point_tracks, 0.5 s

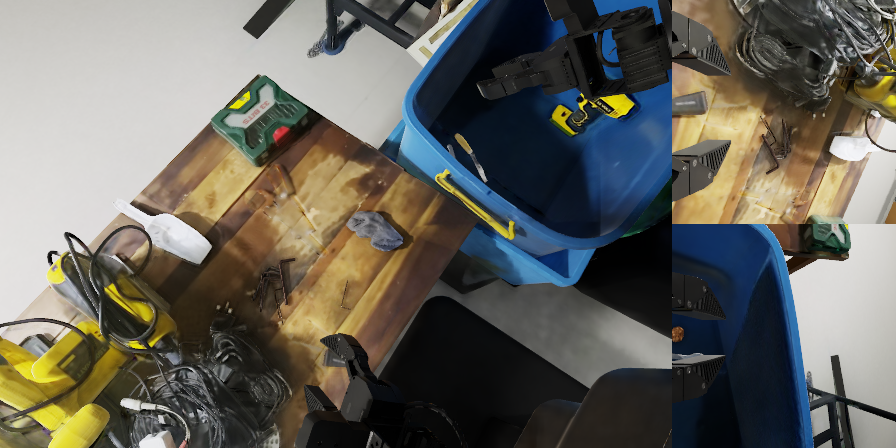R 288 -264 730, -40 -14 91, 72 -66 22, 39. L -25 224 628, -47 -11 88, 33 -94 6, 71. Camera 764, 0 -30 -95
0: (550.3, 66.7, 0.622)
1: (481.9, 90.4, 0.724)
2: (502.4, 71.6, 0.737)
10: (359.6, 403.9, 0.523)
11: (330.0, 337.7, 0.630)
12: (310.7, 392.8, 0.625)

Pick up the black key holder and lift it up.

0: (565.3, 54.2, 0.571)
1: (486.2, 74.1, 0.667)
2: (508.3, 53.6, 0.679)
10: (379.7, 399.2, 0.541)
11: (347.8, 348.4, 0.655)
12: (339.6, 391.6, 0.649)
